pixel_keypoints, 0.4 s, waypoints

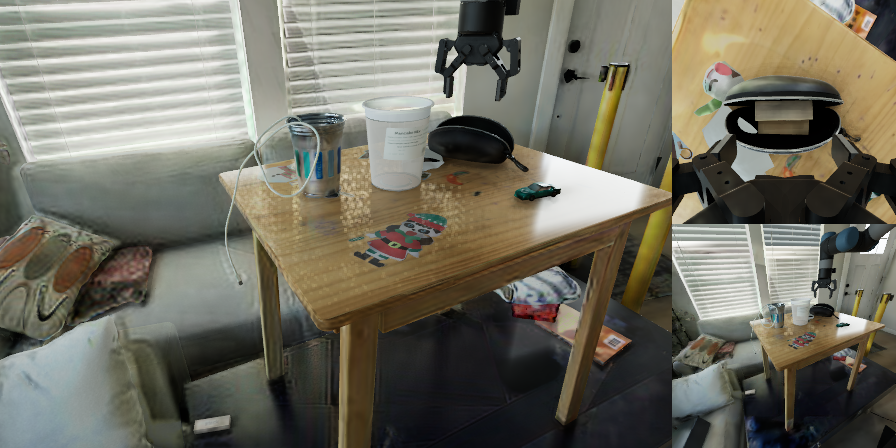R 256 -240 775, 5 89 46, 84 21 -50, 85. Camera 280, -4 -89 -46

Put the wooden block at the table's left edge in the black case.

R643199498608302501667308497
